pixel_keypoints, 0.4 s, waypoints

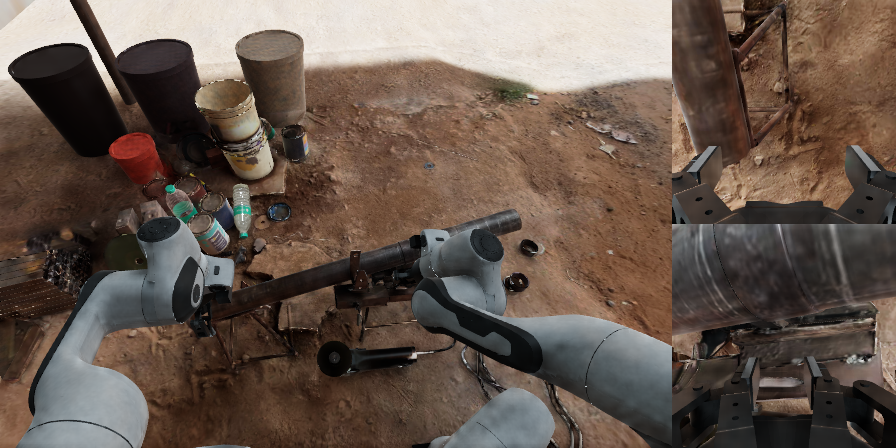R 181 156 954, -30 36 88, 95 7 30, 32. L -293 215 858, 1 64 77, 10 77 -63, 85. Camera 1098, -3 -63 -77

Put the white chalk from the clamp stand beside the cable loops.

R635565487604582494610582485
